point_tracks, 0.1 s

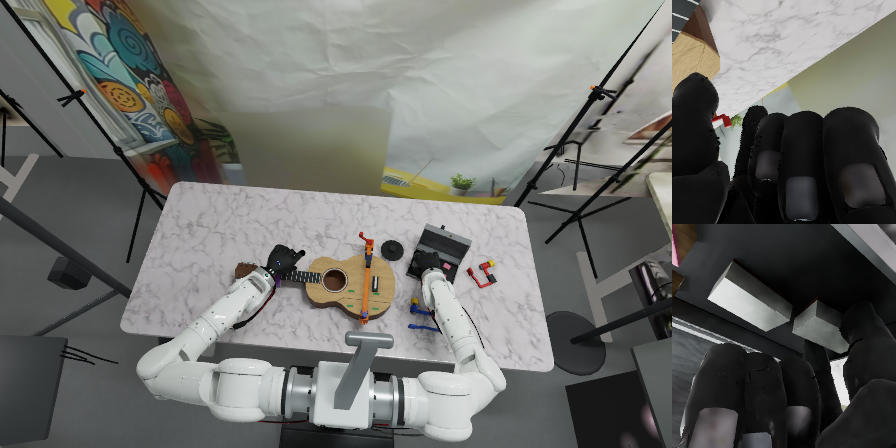R 332 166 1516, -46 22 86, -34 86 -39, 24, tips 19 -136 208, 31 -153 191, 12 -122 113, 25 -126 115, 25 -115 98. L -151 137 1367, 43 28 86, 31 -94 15, 34, tips -18 146 191, -6 179 196, -9 130 109, -4 126 98, 9 126 85. Camera 1416, 0 -50 -87
0: (437.6, 260.8, 1.413)
1: (418.6, 259.8, 1.525)
2: (415.9, 269.4, 1.508)
3: (0.019, -0.136, 0.208)
4: (0.031, -0.153, 0.191)
5: (0.012, -0.122, 0.113)
6: (0.025, -0.126, 0.115)
7: (0.025, -0.115, 0.098)
10: (276.7, 254.2, 1.264)
11: (297.4, 254.2, 1.372)
12: (292.7, 268.1, 1.363)
13: (-0.018, 0.146, 0.191)
14: (-0.006, 0.179, 0.196)
15: (-0.009, 0.130, 0.109)
16: (-0.004, 0.126, 0.098)
17: (0.009, 0.126, 0.085)

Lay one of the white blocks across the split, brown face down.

0: (438.1, 260.0, 1.404)
1: (418.2, 261.7, 1.512)
2: (417.0, 266.2, 1.504)
10: (276.6, 254.2, 1.265)
11: (297.5, 253.9, 1.372)
12: (292.5, 268.5, 1.363)
